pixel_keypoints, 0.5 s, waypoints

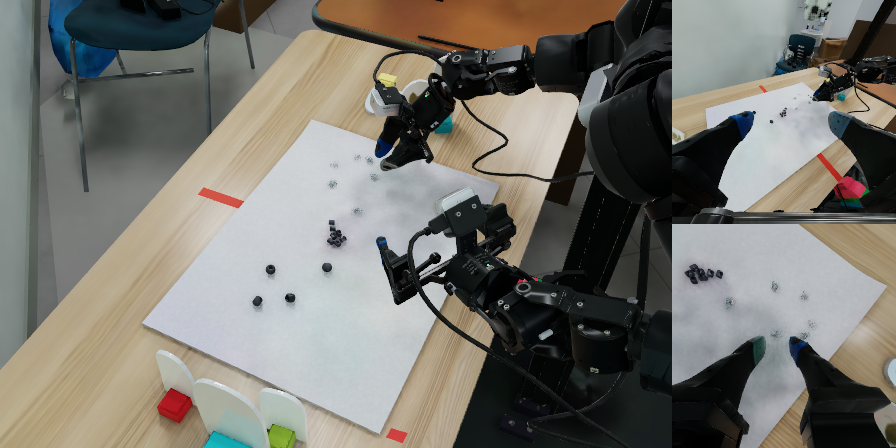R 77 -108 1239, -62 64 46, -23 -70 67, 28. L 98 1 891, -50 -48 72, 85 -43 30, 95. Camera 870, 0 -69 -73

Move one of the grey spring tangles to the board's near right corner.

R585352509542438510534414507
